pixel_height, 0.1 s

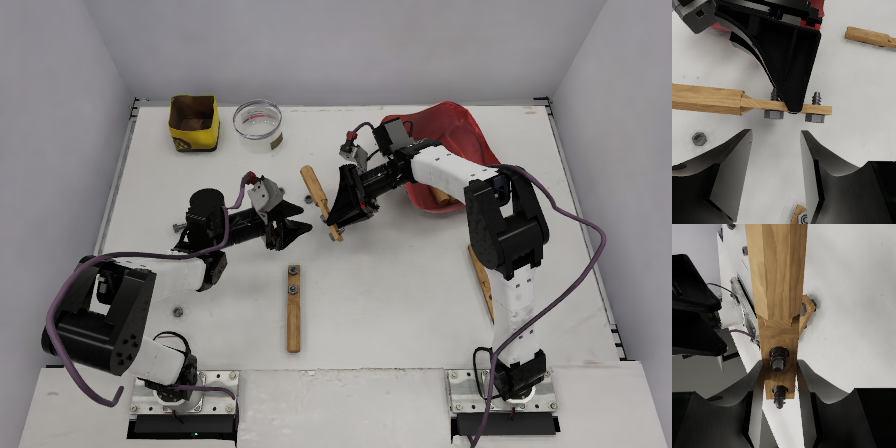R 0 859 487, -86 47 -20, 42 88 22, 26. L -70 820 472, 89 13 43, 44 -4 -90, 42. Camera 978, 0 87 49, 100 0 0

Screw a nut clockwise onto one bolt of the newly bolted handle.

R336225123523483496474 L284234119476479503501
